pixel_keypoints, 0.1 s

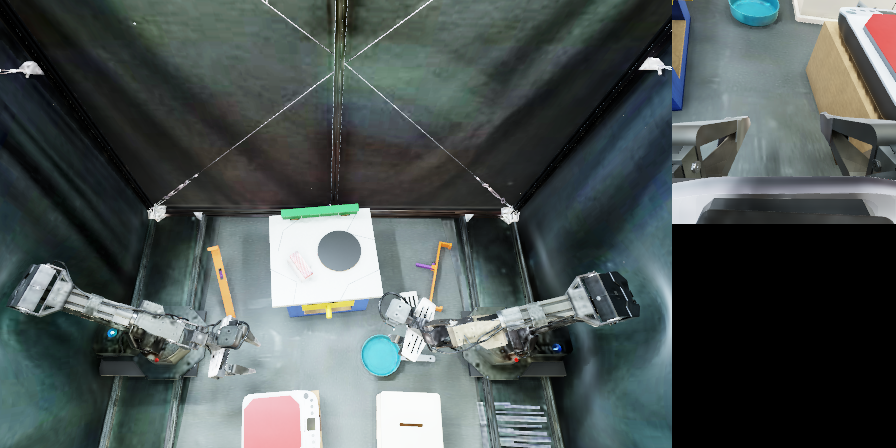R 155 272 1084, -49 14 86, -43 82 -38, 42. L -214 349 1079, 78 43 47, -10 81 -58, 61. Camera 1238, 2 -45 -90

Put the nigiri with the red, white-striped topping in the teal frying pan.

R575652494553628498541663495 L377678500416722500422676500
